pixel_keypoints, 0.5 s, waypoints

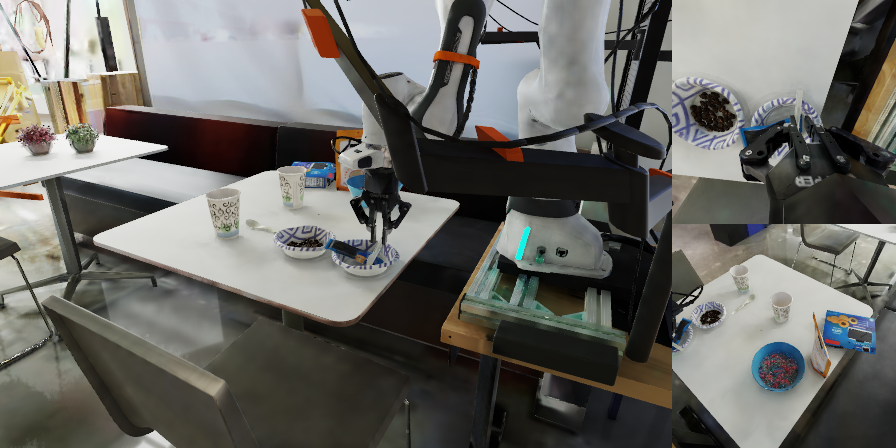R 96 30 990, -1 92 38, 93 14 -33, 22. Camera 464, 0 -93 -38

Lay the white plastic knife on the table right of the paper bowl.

R543457510533530509549534511
